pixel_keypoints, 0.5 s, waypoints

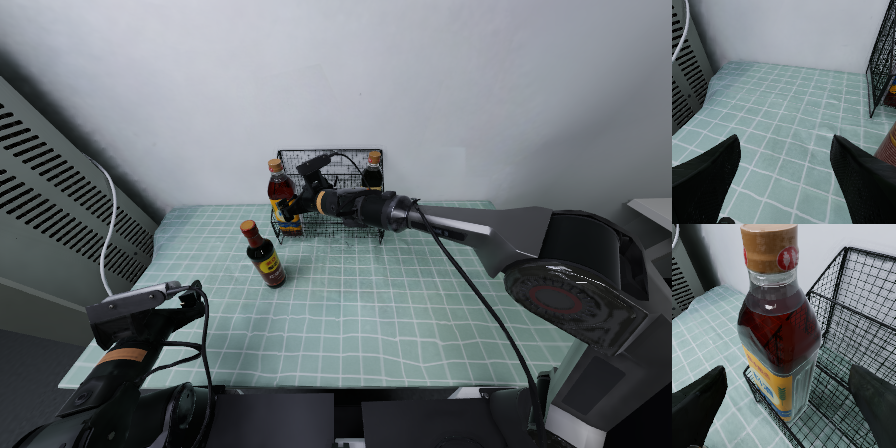R -108 -73 509, -64 -16 75, 70 -52 49, 99. L -325 139 381, -28 -38 88, 96 -21 21, 69. Camera 530, -2 -69 -73

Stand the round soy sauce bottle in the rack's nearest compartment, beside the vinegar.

R508521479449551332470494415 L302695488367598495314618491
